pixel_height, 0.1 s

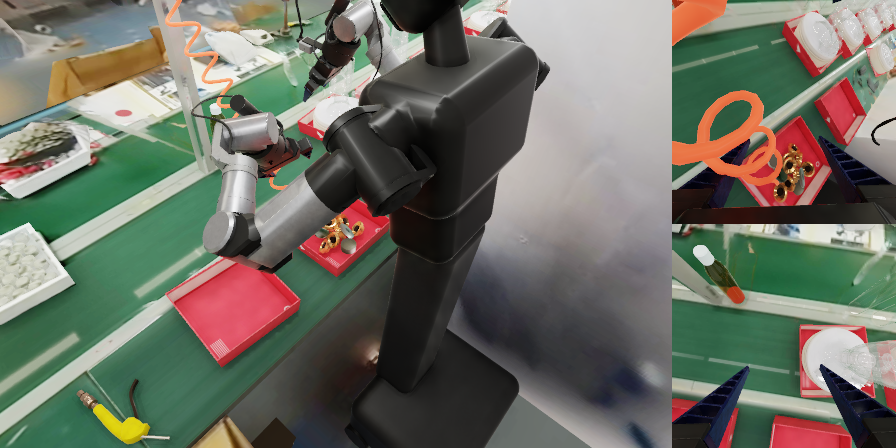R -54 710 1213, -45 84 29, 53 -1 85, 103. L -110 760 919, 24 76 61, 88 -44 21, 103. Camera 942, 1 73 68, 100 -2 0

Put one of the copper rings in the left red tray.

L315169169486508500500
